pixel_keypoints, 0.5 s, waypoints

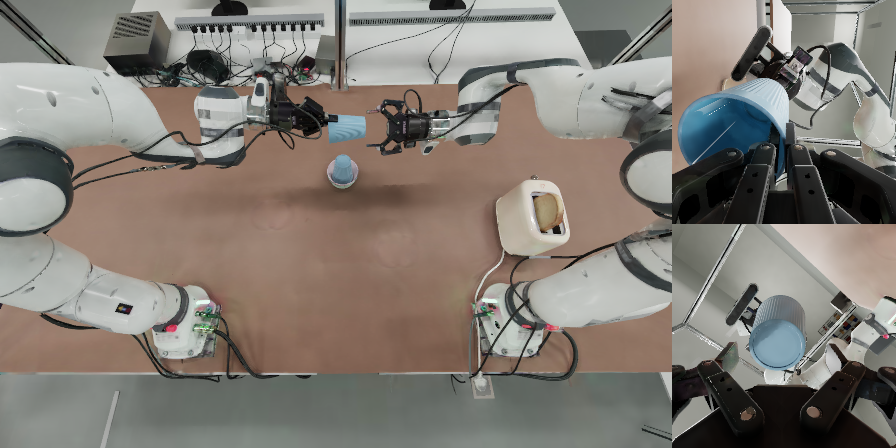R 89 -275 764, -100 4 1, 4 95 31, 85. L -8 -290 733, 99 3 12, 12 -35 -93, 4. Camera 932, -1 -35 -94

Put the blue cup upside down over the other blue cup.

R562354503521330506521382502 L454340500498343506497349495
